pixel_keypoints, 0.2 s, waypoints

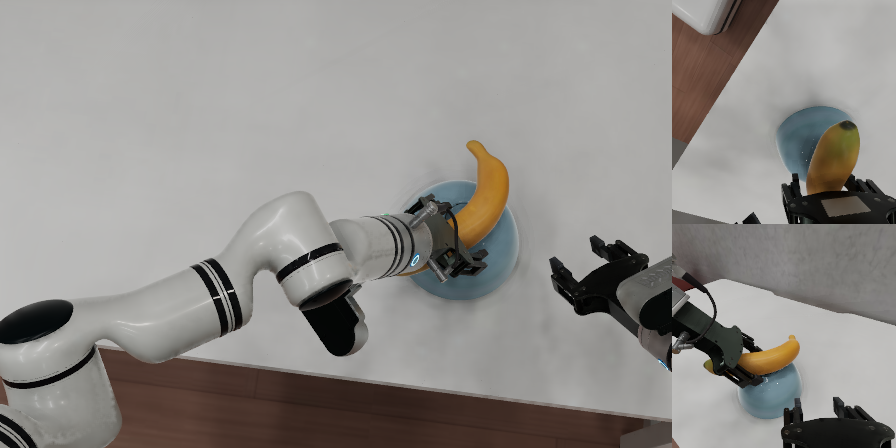R 262 38 1007, -34 -42 84, 88 -45 14, 44. L 134 11 1039, 49 -5 87, -56 -78 27, 60. Camera 1091, 0 -31 -95

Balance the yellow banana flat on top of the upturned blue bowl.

R813637500716575500771531500 L576525499599471500645560499
